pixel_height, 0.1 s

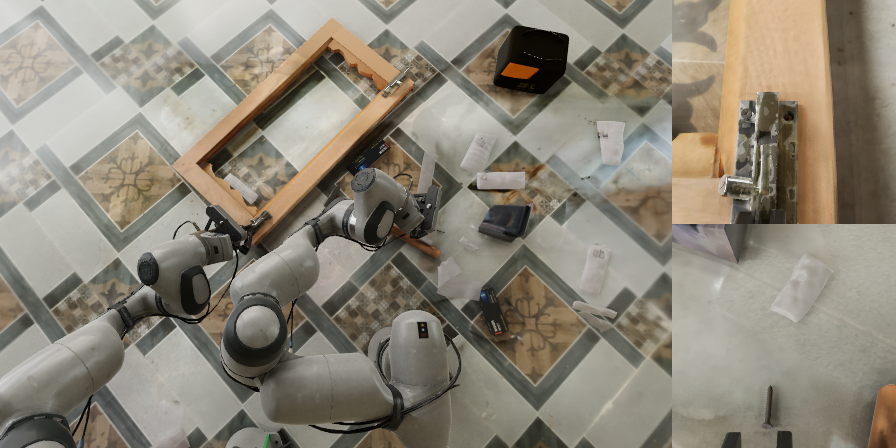R 286 1034 214, 65 74 -16, -24 0 -97, 20. L -268 1022 197, 39 83 41, 72 0 -69, 12. Camera 1075, 0 98 21, 100 0 0

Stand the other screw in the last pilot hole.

R435227032500502500501 L249230053500500500489
